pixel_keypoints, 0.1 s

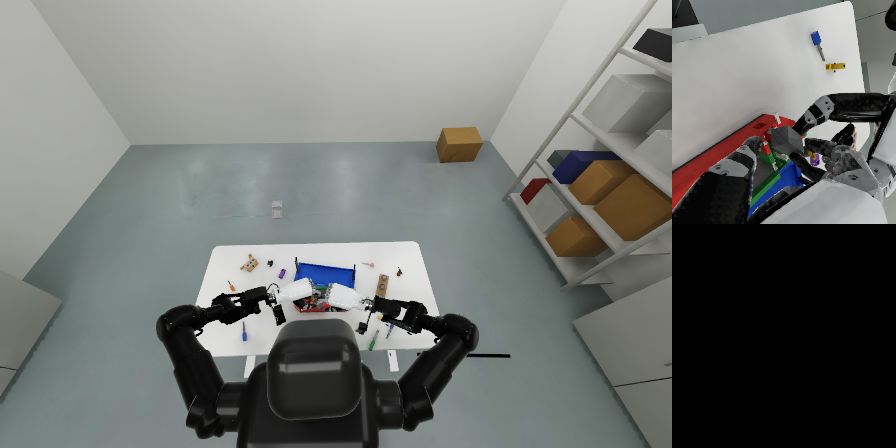R -53 316 966, -72 46 51, -67 -65 -35, 34, tips -1 122 194, 1 174 211, -15 121 160, -37 126 155, -59 132 151. L -70 309 985, 70 61 37, 68 -73 -7, 15, tips 6 110 200, 7 160 212, 18 115 159, 40 119 155, 62 123 151. Camera 1141, 2 -63 -77

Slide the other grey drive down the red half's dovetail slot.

R515604478497626483485613478t500501500 L461592502484616503481621501
